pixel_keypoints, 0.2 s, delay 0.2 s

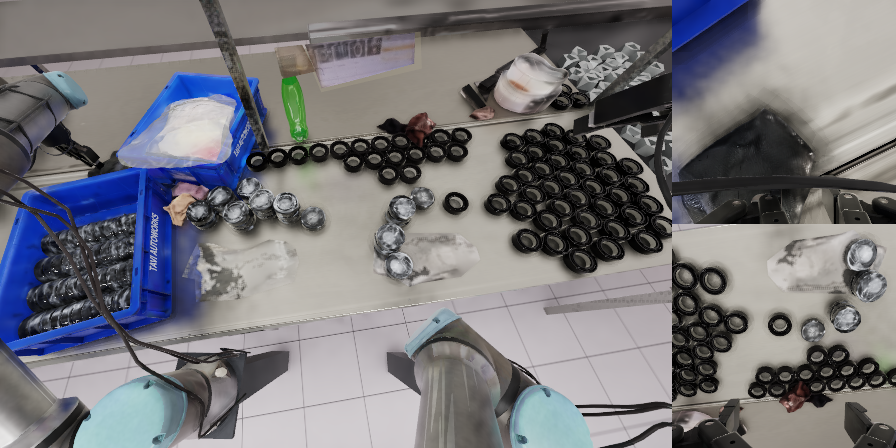R 365 -127 314, -1 -5 100, -100 -1 -1, 87. L -816 -202 791, 0 43 90, -96 -26 13, 36. Camera 651, -1 -43 -90

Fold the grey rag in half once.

L223371503255408502267414502
